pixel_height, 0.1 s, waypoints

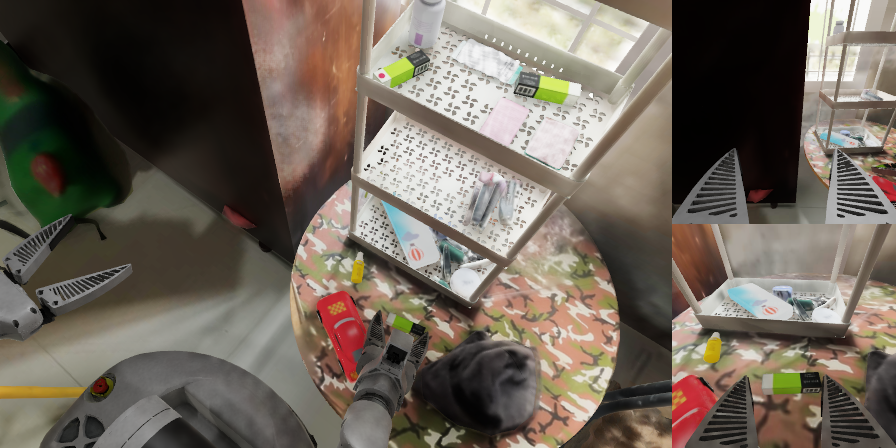R 132 985 230, 30 66 68, 91 2 -42, 92. L -358 670 279, 57 36 74, 79 -1 -61, 119. Camera 1019, 0 90 43, 100 0 0

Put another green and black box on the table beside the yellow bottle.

R403325098500500500501
